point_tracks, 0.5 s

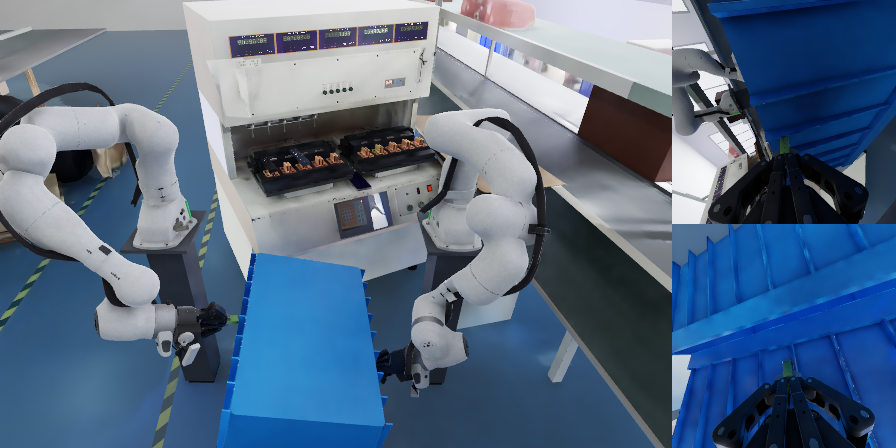R 92 476 1362, -83 36 43, -24 47 -85, 0. L -292 273 1202, 84 10 54, -40 77 49, 0. Camera 800, 0 -83 -55
0: (397.2, 362.5, 1.310)
1: (364.9, 368.2, 1.371)
2: (363.8, 373.0, 1.354)
10: (191.2, 320.6, 1.138)
11: (233.1, 321.8, 1.207)
12: (235.1, 317.1, 1.197)

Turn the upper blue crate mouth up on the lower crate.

0: (400.8, 364.0, 1.317)
1: (367.5, 369.2, 1.373)
2: (366.5, 373.9, 1.356)
10: (208.4, 307.9, 1.117)
11: (250.1, 309.6, 1.186)
12: (252.2, 304.9, 1.176)
